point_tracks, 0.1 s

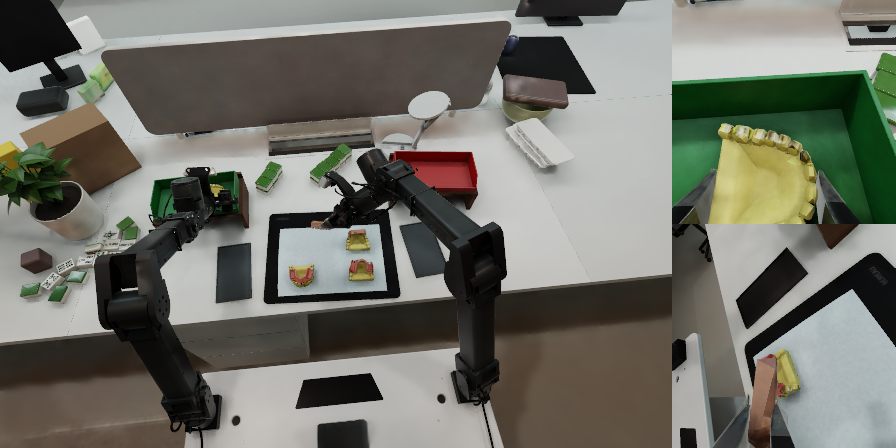R -22 0 859, -77 45 44, 31 -34 89, 14. L -347 -79 991, -3 -35 94, 100 -6 1, 58. Camera 887, -2 -54 -84
0: (366.5, 200.7, 0.806)
1: (324.8, 226.4, 0.844)
2: (329.3, 221.8, 0.874)
10: (200.5, 209.2, 0.878)
11: (228.2, 195.5, 0.991)
12: (200.7, 197.1, 0.990)

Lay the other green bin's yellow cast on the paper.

0: (366.5, 200.7, 0.806)
1: (325.0, 226.2, 0.845)
2: (329.0, 222.1, 0.872)
10: (200.5, 209.1, 0.879)
11: (227.2, 195.5, 0.991)
12: (201.7, 197.0, 0.991)
